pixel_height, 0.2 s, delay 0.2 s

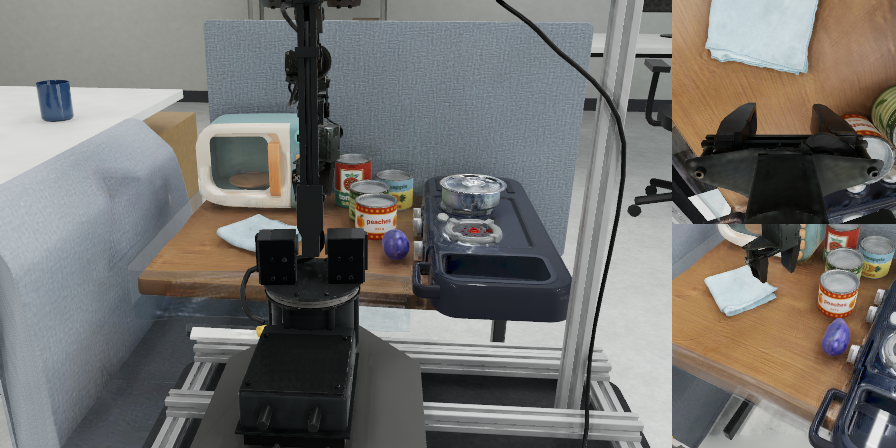R -34 309 949, -1 100 0, 46 0 89, 45. Camera 398, 0 36 93, 100 0 0

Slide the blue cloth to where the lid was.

R273198079500506499501
